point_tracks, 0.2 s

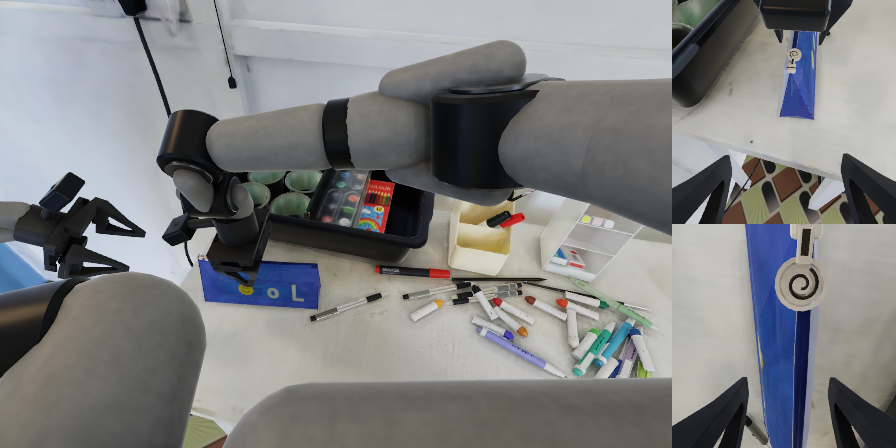R -138 74 547, 3 70 71, 9 -71 70, 49. L -329 40 530, 87 31 39, 5 72 -69, 69. Base. Camera 512, -1 -69 -72
0: (233.9, 216.9, 0.461)
1: (246.1, 286.7, 0.523)
2: (257.3, 252.8, 0.571)
10: (38.3, 225.7, 0.483)
11: (118.4, 272.0, 0.499)
12: (139.6, 228.9, 0.560)
base: (0.000, 0.000, 0.000)

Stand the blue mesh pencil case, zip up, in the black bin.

0: (234.3, 222.0, 0.467)
1: (246.6, 290.8, 0.528)
2: (257.7, 256.5, 0.576)
10: (38.3, 225.8, 0.483)
11: (118.3, 272.3, 0.499)
12: (139.7, 228.7, 0.561)
